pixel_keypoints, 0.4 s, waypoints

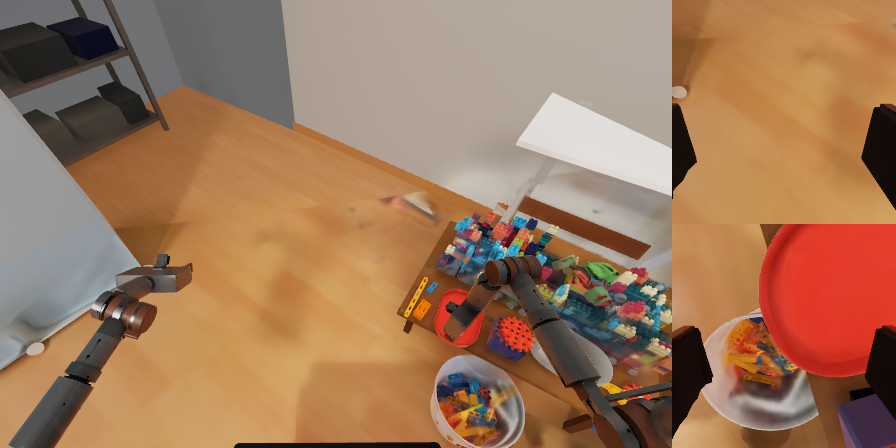R 345 292 903, 0 66 75, 75 -50 44, 72. L -457 127 910, -1 -12 99, 100 -1 1, 72. Base. Camera 1254, 0 -66 -75

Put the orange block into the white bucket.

R634625500611670500630639500 L317585500 B520496522
